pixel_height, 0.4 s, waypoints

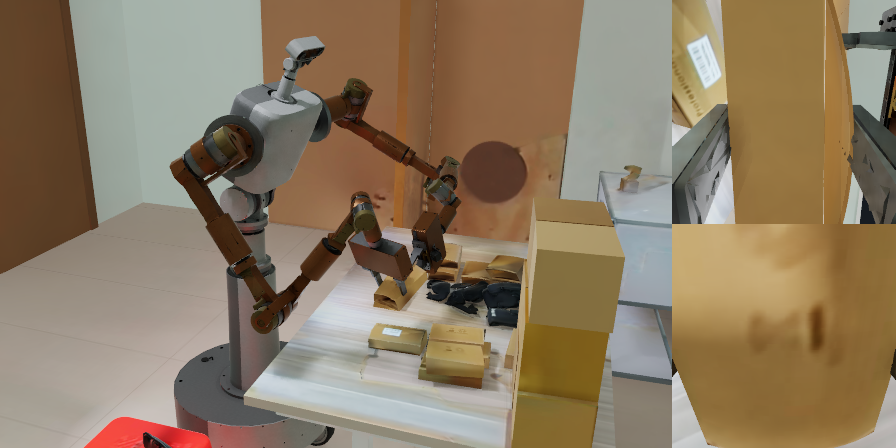R 143 736 1552, 30 91 28, 71 -2 -71, 71. L 204 718 1616, -50 39 -78, -25 -92 -30, 37. Base. Camera 892, 0 34 94, 100 0 0

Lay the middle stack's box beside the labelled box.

R391286156500501500499 L413269175500500500530 B500500500
